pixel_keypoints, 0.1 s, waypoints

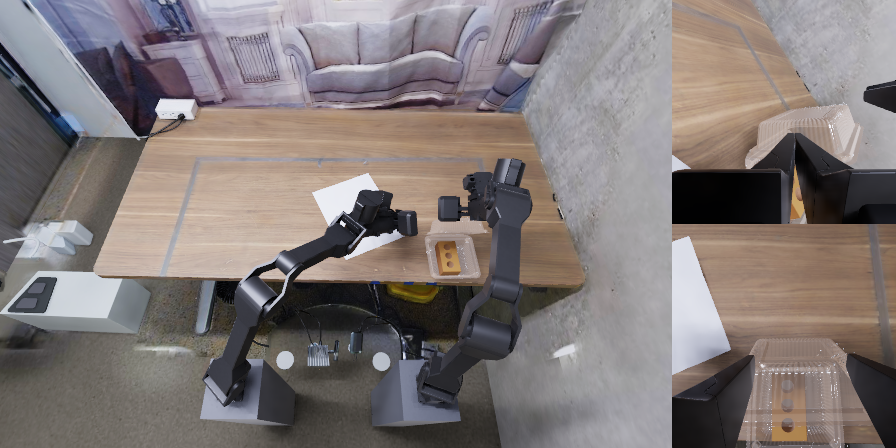R 341 -38 913, -2 -3 100, 100 -1 2, 60. L 205 -19 956, 87 -17 47, 49 9 -87, 0. Camera 977, 0 -51 -86

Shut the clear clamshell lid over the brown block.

R645471529610473525642472525 L539501500577490500572489500
